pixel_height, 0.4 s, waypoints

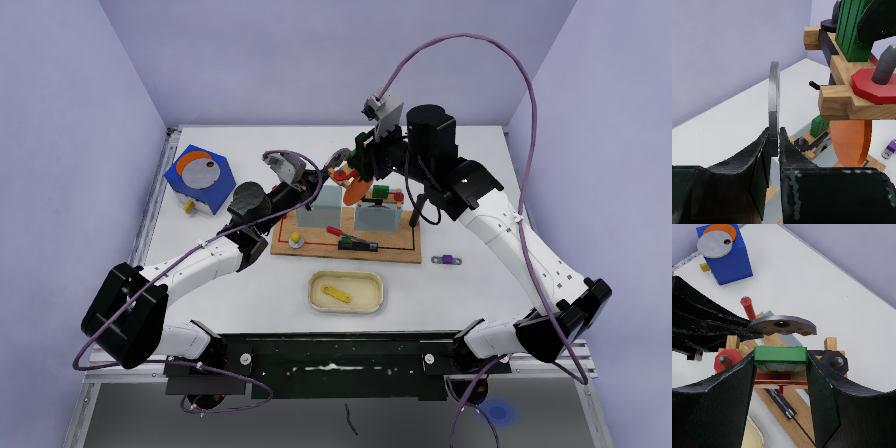R 48 573 500, -67 32 67, 71 0 71, 40. L -23 655 514, 71 -15 69, 70 0 -71, 6. Camera 942, 0 86 50, 100 0 0

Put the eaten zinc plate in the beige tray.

R358154369500500500486 L316195255481508504494
